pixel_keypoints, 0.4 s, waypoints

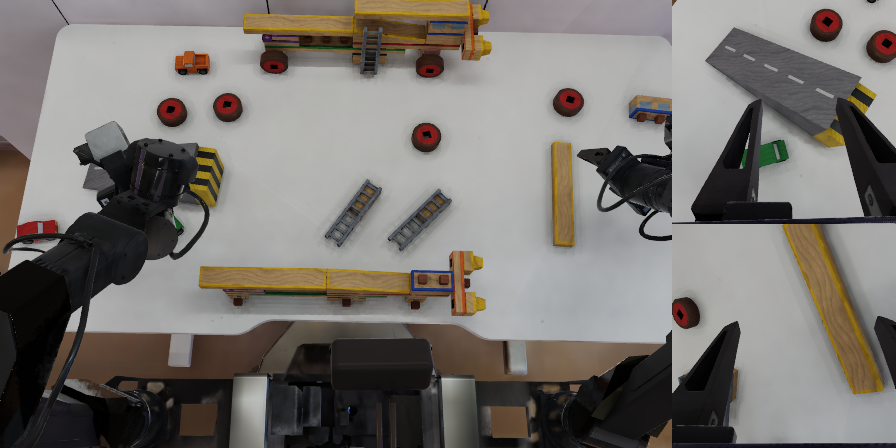R 415 -80 916, -20 -26 94, 74 59 32, 85. L -273 -73 817, -34 -44 83, 88 -46 11, 47. Camera 954, 0 -32 -95

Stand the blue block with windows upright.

R844426572774376569830404551 L312476500330405500284439500
